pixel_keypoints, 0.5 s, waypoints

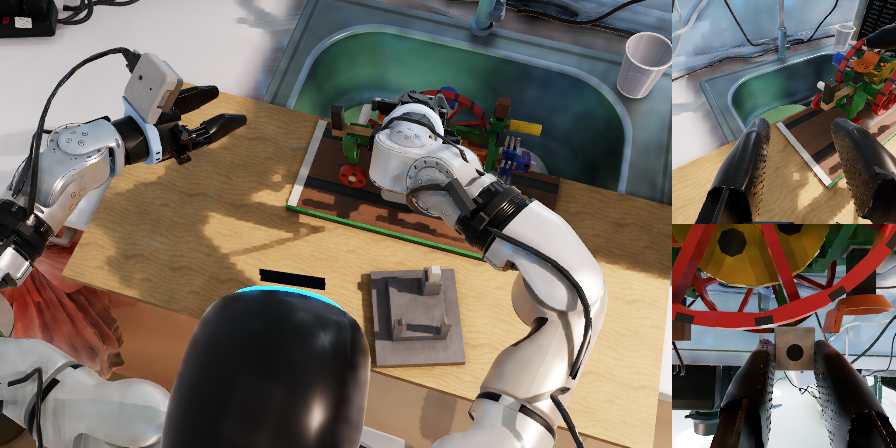R 102 -140 845, 23 -46 86, -97 -19 15, 24. L -128 -131 827, 76 -39 52, 62 66 -42, 42. Camera 860, 0 -47 -88

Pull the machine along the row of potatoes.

R643390476661329479643324475 L290378500403353499370300501
